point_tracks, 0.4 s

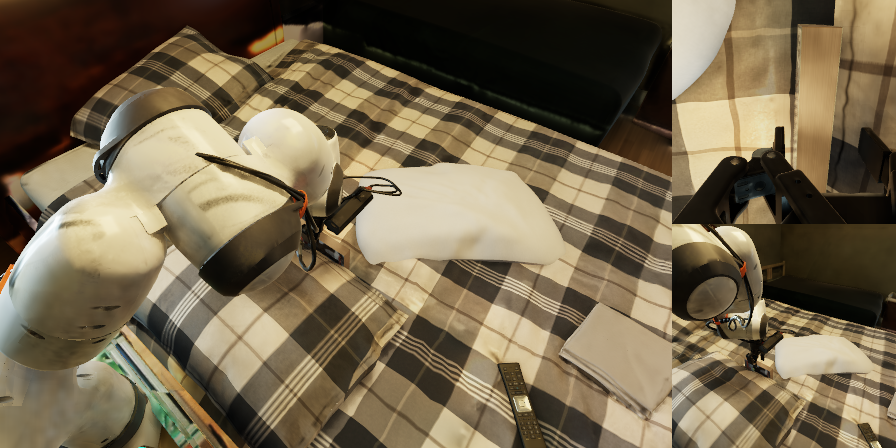R -33 31 1044, 2 61 79, -62 63 -47, 58. Camera 1230, 0 -64 -77
0: (321.0, 206.1, 0.949)
1: (332.6, 226.3, 1.062)
2: (313.7, 245.3, 1.026)

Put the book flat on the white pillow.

0: (319.4, 211.9, 0.977)
1: (330.8, 231.0, 1.090)
2: (312.4, 249.5, 1.054)
